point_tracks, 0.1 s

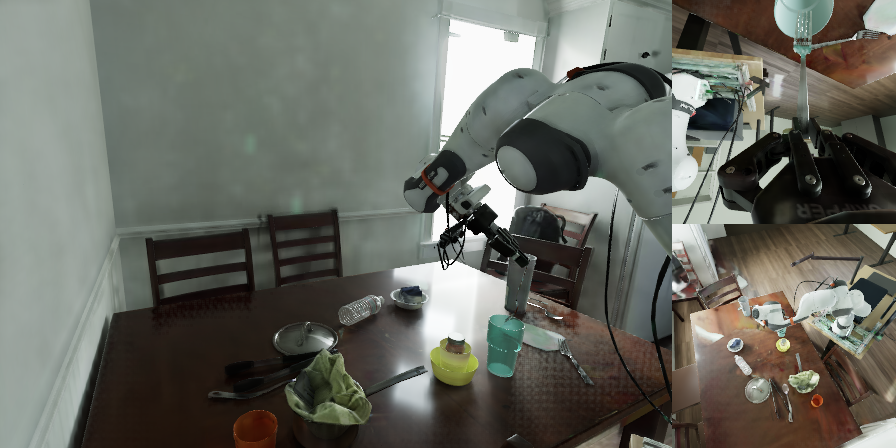R 455 89 895, 64 72 -26, 53 -17 83, 17. Camera 580, 3 -98 -22
0: (485.9, 225.0, 0.927)
1: (521.8, 262.6, 0.880)
2: (523.5, 258.8, 0.911)

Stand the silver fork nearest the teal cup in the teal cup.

0: (484.6, 249.3, 0.941)
1: (519.8, 286.8, 0.901)
2: (520.9, 284.4, 0.917)
